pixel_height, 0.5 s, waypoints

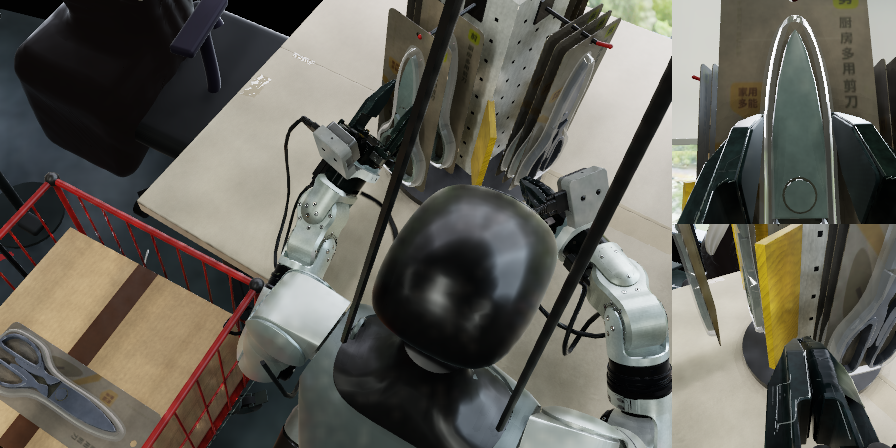R 237 700 479, -42 18 89, 91 2 42, 0. L 79 621 552, 56 -65 52, 67 -1 -74, 37. Camera 870, 0 86 52, 100 0 0

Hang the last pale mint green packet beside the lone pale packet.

R527186170499500500500 L409095244501501501464
